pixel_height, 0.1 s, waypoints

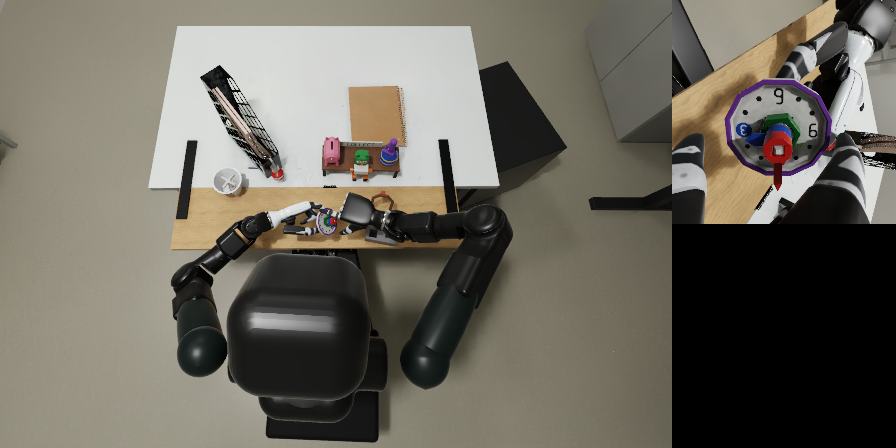R -8 978 353, -74 65 18, -55 -73 40, 88, tips 14 6 204, 19 113 202, -3 55 138, -25 64 135, -47 75 136. L -23 996 345, 92 -8 -38, 39 16 91, 37, tips 7 47 189, 16 137 186, 25 88 133, 47 96 126, 69 107 120. Camera 1120, 1 95 32, 100 -1 0

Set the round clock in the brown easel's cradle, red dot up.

R326219137498499501506t500501500i500499500 L325223124500501500463t500499500i500499500
